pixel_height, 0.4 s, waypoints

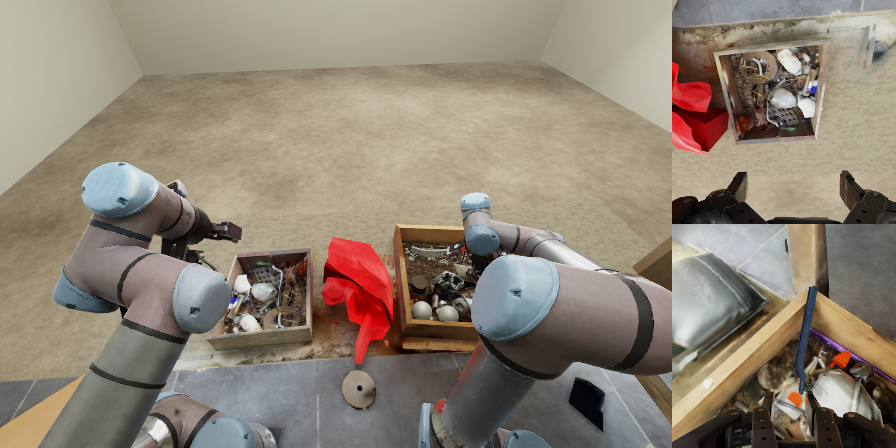R 478 817 505, 30 91 -30, -78 5 -63, 33. L -293 499 435, 1 88 48, -100 0 1, 87. Camera 922, -1 72 69, 100 2 0

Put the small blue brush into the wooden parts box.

R493294109495519487501
